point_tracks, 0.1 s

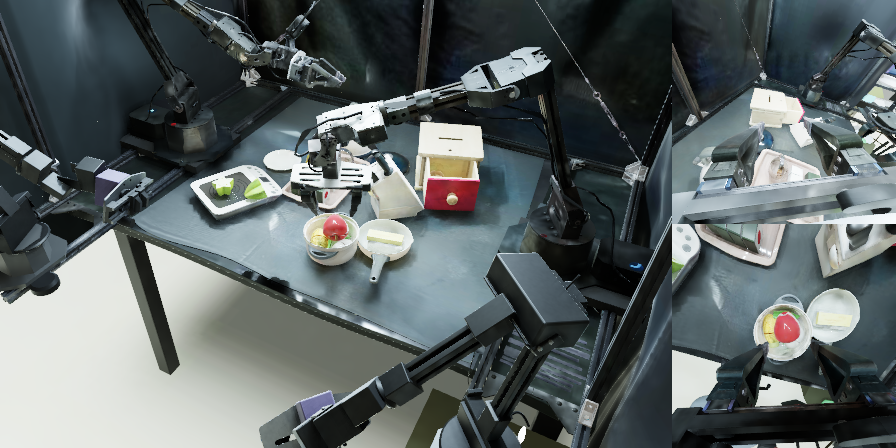R -4 -25 1118, 6 60 80, 99 5 -11, 59. L 8 -332 1288, 96 27 -6, -16 39 -91, 59. Camera 799, 0 -77 -63
0: (330.1, 171.6, 1.022)
1: (314.7, 210.7, 1.123)
2: (353.8, 212.6, 1.114)
10: (289.9, 67.5, 1.295)
11: (336.7, 83.4, 1.252)
12: (342.0, 78.2, 1.324)

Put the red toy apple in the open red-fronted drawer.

0: (330.4, 168.9, 1.019)
1: (313.8, 208.2, 1.119)
2: (353.1, 210.3, 1.112)
